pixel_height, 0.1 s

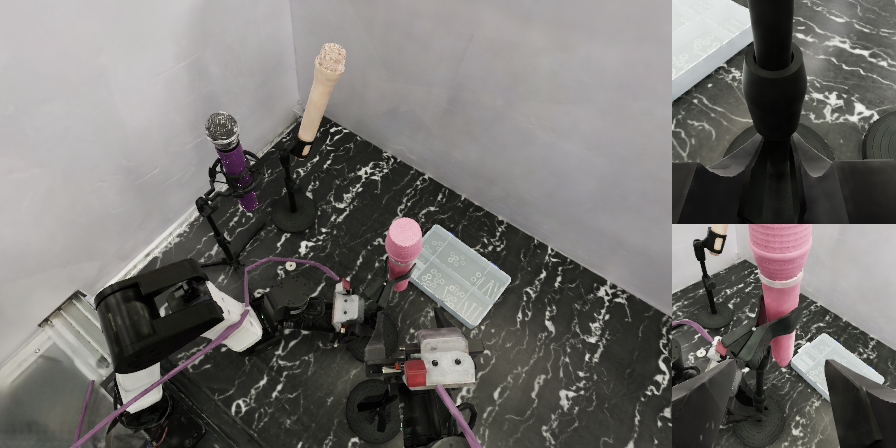R 96 510 148, -5 3 100, 99 -9 5, 69. L 80 783 208, 99 15 -7, -7 0 -100, 14. Camera 853, 0 87 49, 100 0 0

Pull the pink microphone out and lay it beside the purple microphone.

R405308353507500499501 L374331065499502498486
